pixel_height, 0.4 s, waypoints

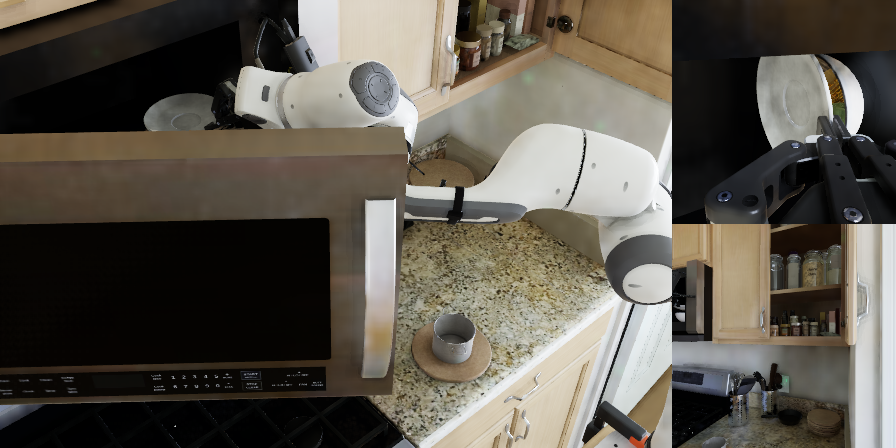R -188 650 1000, -69 50 53, 40 87 -29, 6. Camera 1353, 0 65 76, 100 0 0

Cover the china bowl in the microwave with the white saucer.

R204128706498499501494
